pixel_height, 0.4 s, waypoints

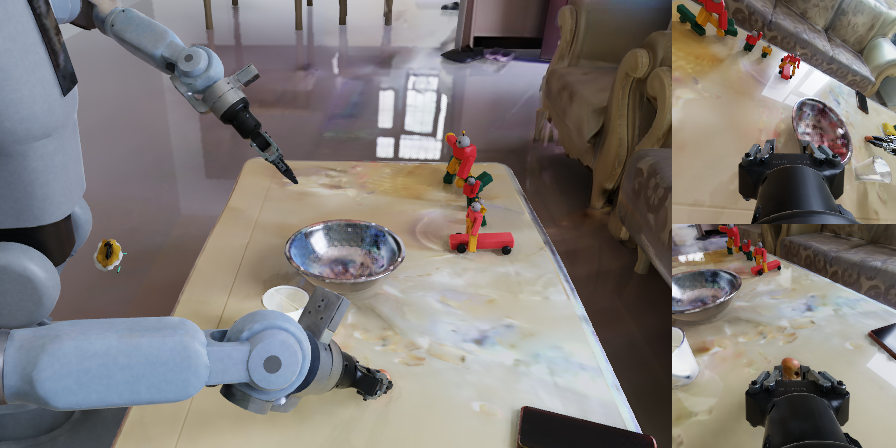R 67 639 683, 48 67 57, 76 0 -64, 28. L -87 529 1154, 65 67 -35, 0 -46 -89, 40. Camera 656, 0 48 88, 100 0 0

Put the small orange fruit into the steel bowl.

R380380017500500501495 L290179126501499499501
